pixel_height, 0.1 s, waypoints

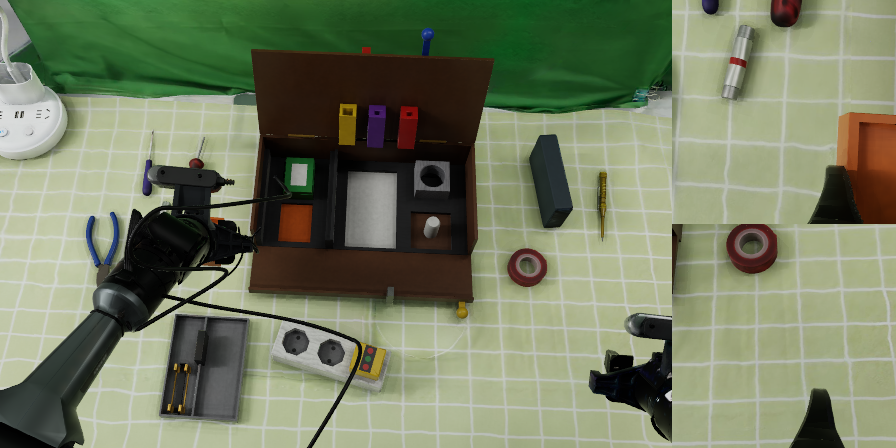R 354 852 213, 3 82 57, 100 1 -6, 47. L -176 889 389, -1 91 42, 100 4 -5, 46. Camera 1027, 0 91 42, 100 0 0

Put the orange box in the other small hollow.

R634362174501500500501 L217229141500501495493
